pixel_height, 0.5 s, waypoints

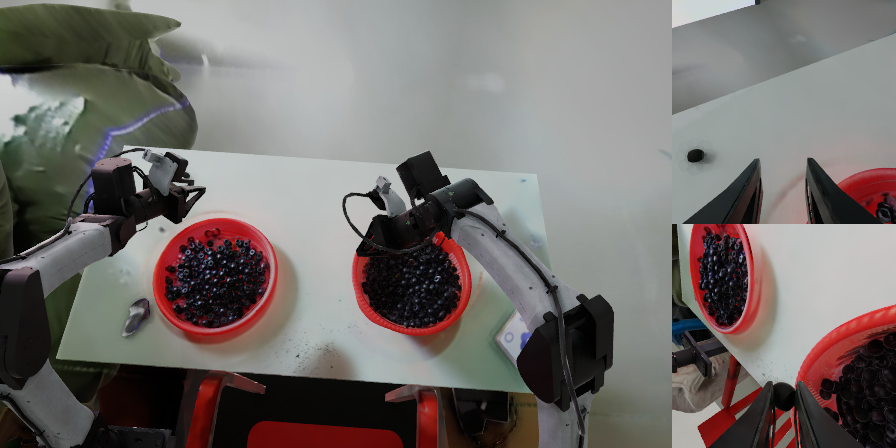R 64 765 311, -65 76 -8, 72 64 26, 16. L -294 807 470, 52 55 65, 82 -11 -56, 32. Camera 909, 1 90 43, 100 -1 0

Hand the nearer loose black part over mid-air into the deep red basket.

R398257105518505465485 L180179076488474516499
